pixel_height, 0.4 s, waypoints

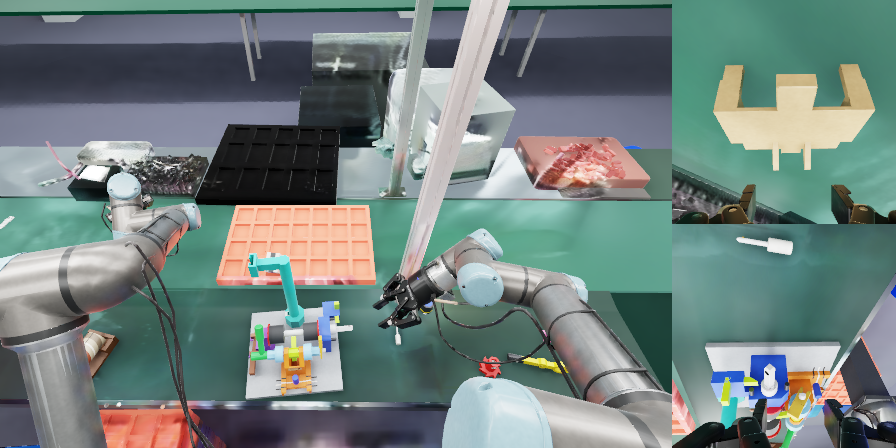R 110 811 442, -70 70 -17, 16 -7 -98, 50. L -690 866 847, -43 79 43, -71 -1 -70, 65. Camera 974, 0 73 68, 100 0 0

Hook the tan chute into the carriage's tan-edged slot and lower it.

R381315163500500500499 L135223048503499501499
